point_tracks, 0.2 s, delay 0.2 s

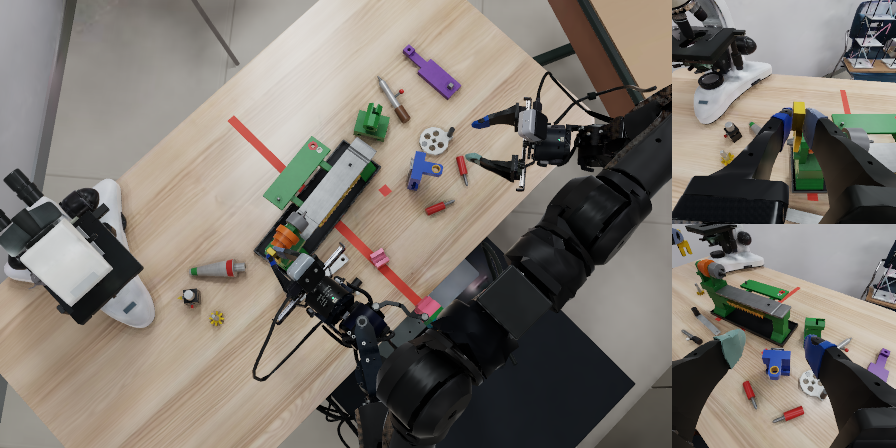R 238 -143 1252, -96 -7 26, 14 -96 25, 53. L -104 50 1200, -75 -57 35, 65 -73 21, 9. Camera 1402, 0 -23 -97
0: (546.0, 144.4, 1.221)
1: (471.8, 161.1, 1.243)
2: (475.7, 121.7, 1.261)
10: (326.7, 297.9, 1.157)
11: (278.7, 247.7, 1.203)
12: (266.9, 260.7, 1.196)

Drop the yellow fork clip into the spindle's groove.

0: (546.0, 144.5, 1.221)
1: (471.7, 161.2, 1.243)
2: (475.8, 121.5, 1.261)
10: (325.4, 293.9, 1.172)
11: (274.1, 248.0, 1.214)
12: (266.5, 257.2, 1.210)
